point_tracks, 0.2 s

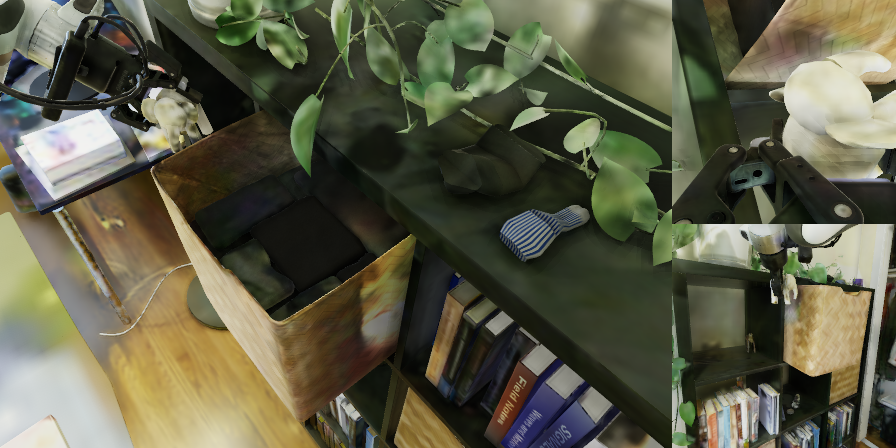R -232 -173 785, 82 44 38, -58 58 57, 63. Camera 906, 0 -66 -75
0: (111.4, 70.5, 0.740)
1: (198.4, 93.4, 0.761)
2: (176.6, 131.3, 0.809)

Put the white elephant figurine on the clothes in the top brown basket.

0: (105.0, 31.2, 0.689)
1: (188.4, 75.4, 0.714)
2: (176.0, 95.8, 0.740)
